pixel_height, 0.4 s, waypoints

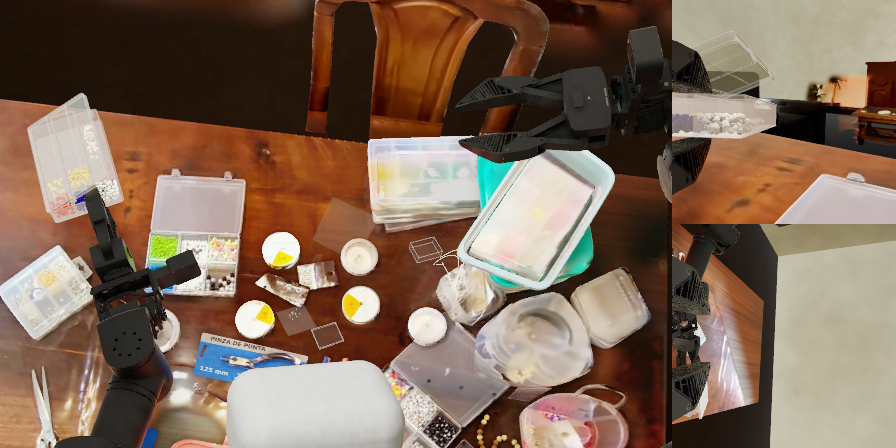R 153 1006 509, -98 18 -5, -5 1 100, 42. L -408 1491 618, -33 18 93, 7 98 -17, 34. Camera 1565, 0 93 36, 100 0 0

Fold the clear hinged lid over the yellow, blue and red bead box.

R466124559500500500501 L098199064500501501466
